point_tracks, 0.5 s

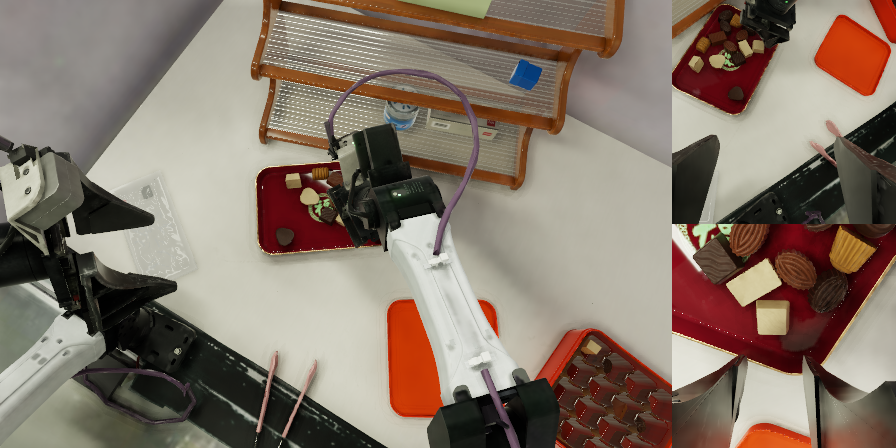R 54 2 729, -19 -4 98, 87 -46 15, 41. L -193 27 451, 84 -19 51, 46 76 -46, 86. Camera 761, 0 -27 -96
0: (389.4, 228.1, 0.611)
1: (352.2, 233.3, 0.725)
2: (383.0, 216.7, 0.734)
10: (12.5, 279.6, 0.390)
11: (166.2, 292.0, 0.427)
12: (139.7, 212.2, 0.476)

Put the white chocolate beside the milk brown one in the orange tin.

0: (382.9, 223.3, 0.608)
1: (345.7, 225.4, 0.721)
2: (377.0, 208.6, 0.729)
10: (12.5, 279.5, 0.390)
11: (166.2, 292.1, 0.427)
12: (139.8, 212.2, 0.476)
